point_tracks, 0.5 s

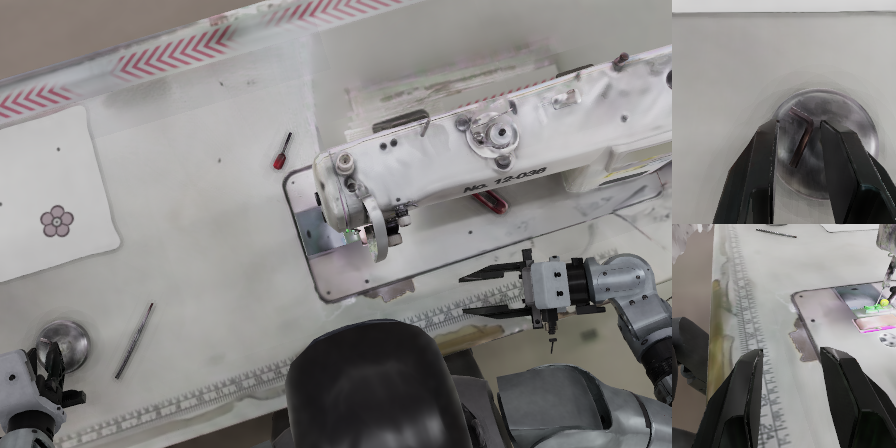R 160 84 829, -96 13 25, -9 -98 16, 30. L -358 158 857, -19 -61 77, 97 -25 3, 22. Camera 901, 0 -16 -99
0: (575.8, 283.7, 0.799)
1: (472.9, 315.5, 0.825)
2: (467.9, 273.6, 0.833)
10: (30.0, 435.0, 0.765)
11: (61.3, 348.2, 0.857)
12: (28.1, 356.9, 0.856)

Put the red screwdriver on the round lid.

0: (575.9, 283.6, 0.800)
1: (473.0, 315.3, 0.825)
2: (468.0, 273.4, 0.833)
10: (17.7, 439.8, 0.732)
11: (56.4, 347.8, 0.825)
12: (11.6, 359.7, 0.823)
